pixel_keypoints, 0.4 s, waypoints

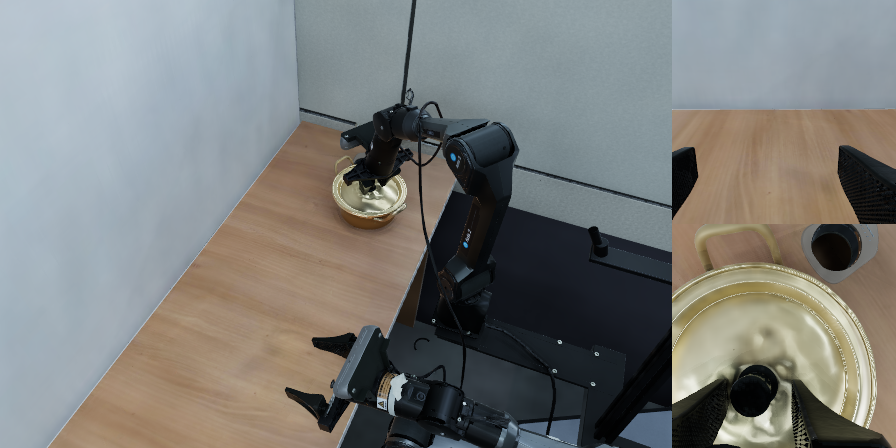R 80 -89 1321, -14 48 87, 86 -37 34, 43. L -46 227 940, -89 -16 43, 42 -68 60, 91. Camera 1007, 1 -67 -74

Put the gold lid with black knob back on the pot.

R558379450531438452559421455 L540745500486672500455758500
